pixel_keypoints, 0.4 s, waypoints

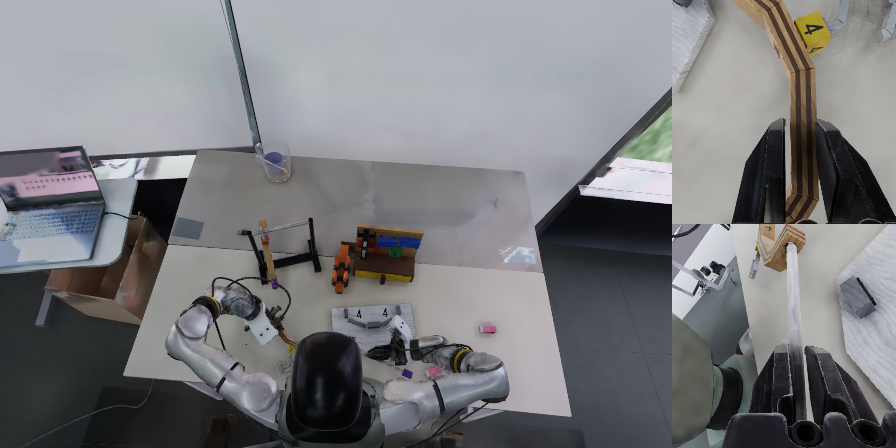R 90 339 1036, -91 20 36, 30 -28 91, 8. L -154 285 1068, 50 58 64, -73 68 -5, 14. Camera 1136, 0 -51 -86

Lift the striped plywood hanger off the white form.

R577688502530697505533691498 L414629500440663500445656500
